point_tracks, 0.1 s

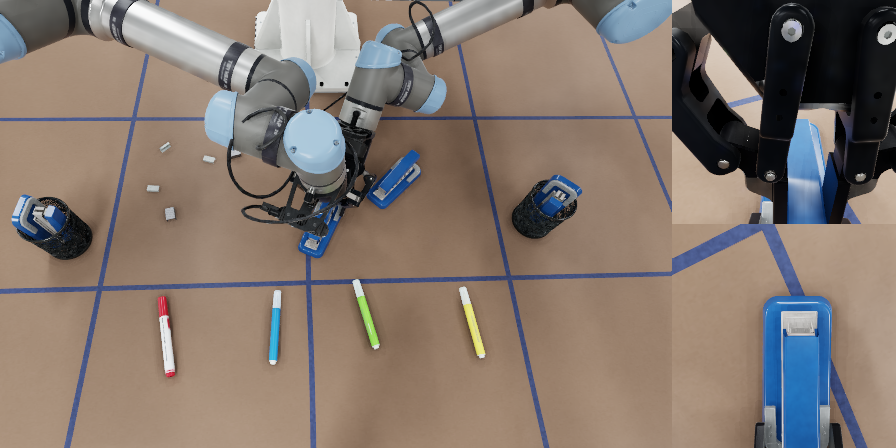R -13 -50 849, 5 19 98, -92 -36 12, 25. L -13 -36 890, -31 88 35, -92 -38 13, 57. Camera 807, 5 -42 -91
0: (324.7, 181.3, 0.731)
1: (339.9, 202.9, 0.846)
2: (319.0, 194.8, 0.851)
10: (348.4, 151.9, 0.848)
11: (312.7, 199.6, 0.895)
12: (346.9, 213.4, 0.885)

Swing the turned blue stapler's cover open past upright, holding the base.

0: (324.2, 180.5, 0.726)
1: (333.8, 199.6, 0.843)
2: (324.4, 196.0, 0.845)
10: (348.5, 152.0, 0.848)
11: (321.5, 203.2, 0.892)
12: (338.0, 209.8, 0.888)
